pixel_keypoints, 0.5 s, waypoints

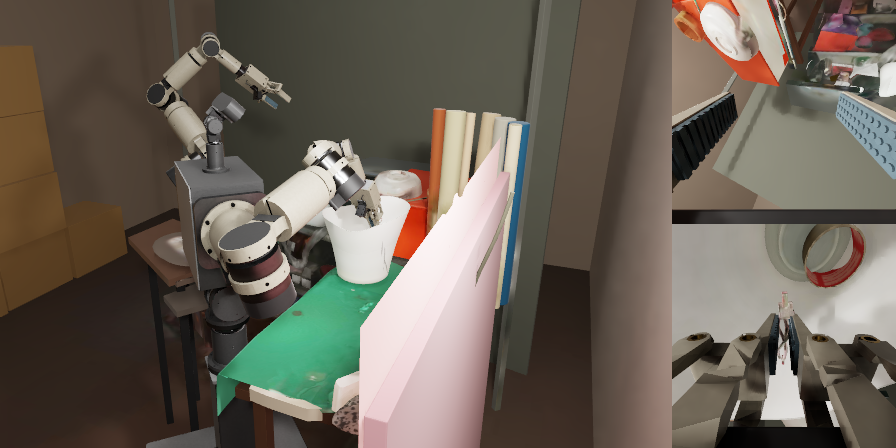R 120 3 1711, 28 66 70, -84 -18 51, 8. L -188 -429 1961, 71 48 51, -62 10 78, 76. Camera 766, 0 -94 -34

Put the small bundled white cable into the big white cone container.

R531501523543538523537536521
